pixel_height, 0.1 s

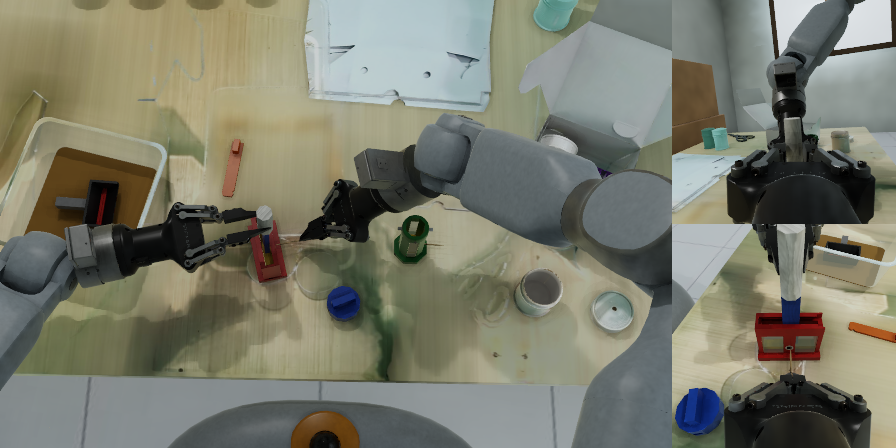R -45 1225 394, -65 75 -14, -21 0 98, 1. L -99 1110 379, 98 2 22, 22 10 -97, 20. Camera 1251, 0 95 32, 100 0 0

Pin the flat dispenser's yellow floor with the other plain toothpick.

R302240027499500501499 L261222141500500500480
